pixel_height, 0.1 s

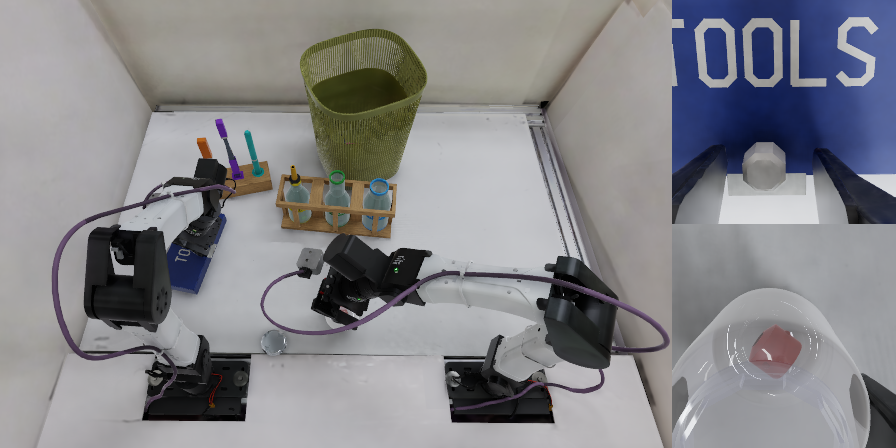R 0 850 303, -55 82 15, 28 1 96, 71. L -320 889 459, -49 87 11, 22 0 98, 36. Camera 940, -1 87 50, 100 1 0

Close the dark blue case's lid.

R323285121503503506495 L201244051500500500501
